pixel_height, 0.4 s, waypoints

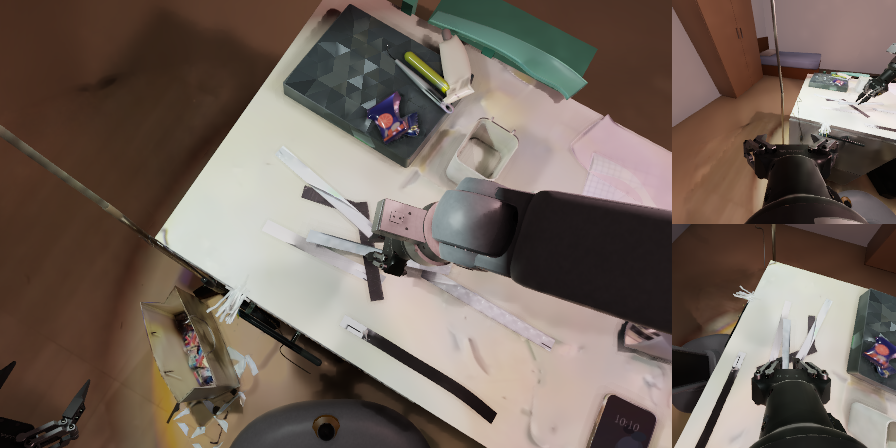R 56 847 162, -34 94 10, 22 -3 97, 21. L -372 734 -23, 17 60 78, 97 1 -22, 102. Camera 890, 0 97 23, 100 0 0

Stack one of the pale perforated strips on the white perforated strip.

R456309038499534502497
